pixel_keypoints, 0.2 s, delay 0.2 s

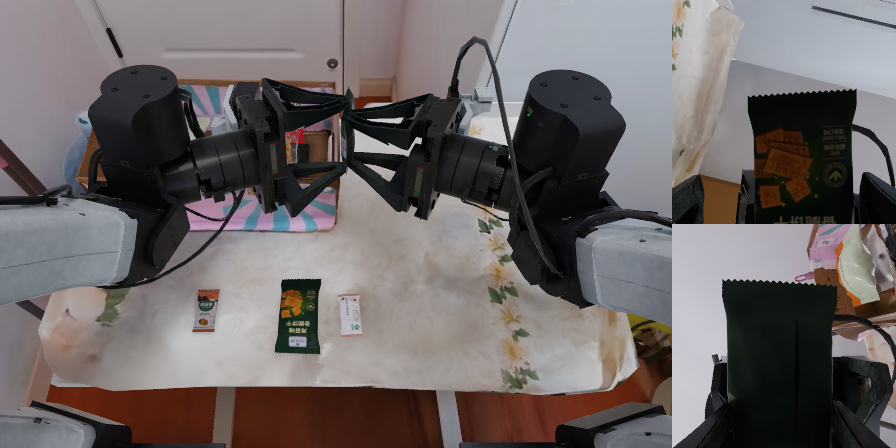R 21 -84 473, -90 -30 30, 1 70 71, 48. L -3 -88 493, 91 -27 30, 2 -72 -70, 78. Camera 570, 0 -52 -86

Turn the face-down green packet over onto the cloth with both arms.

R641422500523332504521411497 L397391507510280503508407510
